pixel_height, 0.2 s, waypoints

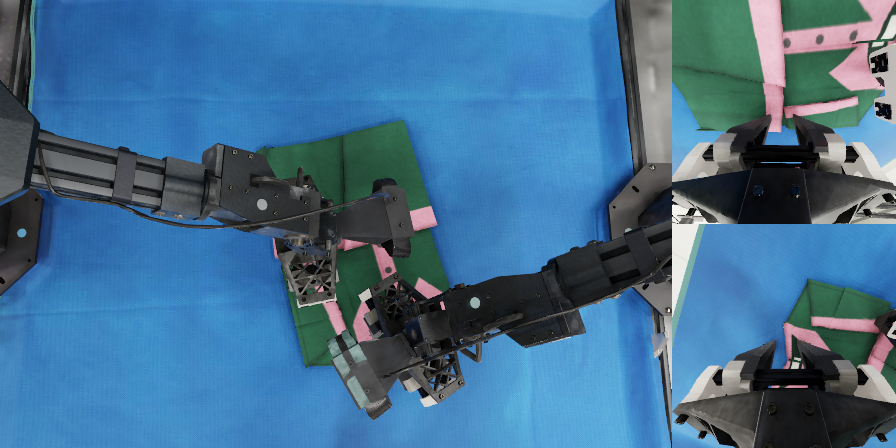R 89 775 10, -27 95 -15, -51 -1 86, 35. L -16 769 134, 1 100 0, 20 -1 -98, 35. Camera 792, 3 98 22, 100 -3 0

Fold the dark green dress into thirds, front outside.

R387350010500500499495 L304253021500500501494
